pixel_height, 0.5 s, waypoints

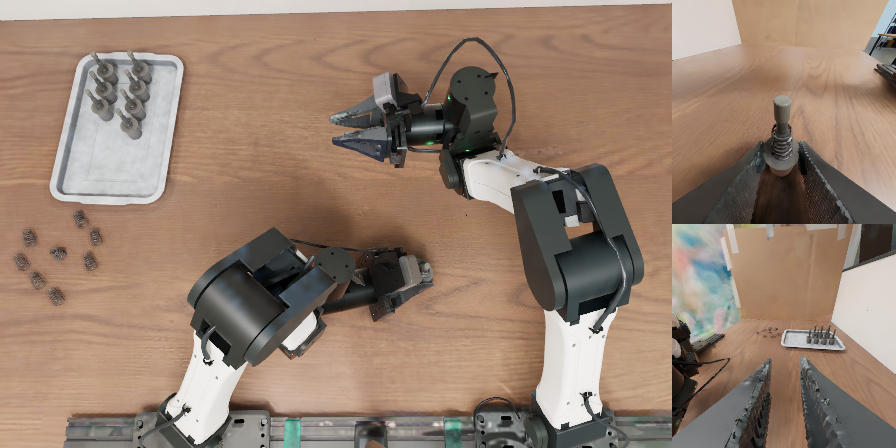R -18 707 385, -100 0 -6, -6 -1 100, 31. L 106 871 214, 92 30 26, 27 1 -96, 26. Camera 895, -3 94 33, 100 3 0

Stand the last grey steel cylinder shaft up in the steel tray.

R340130188500500500499 L422270053499498500490
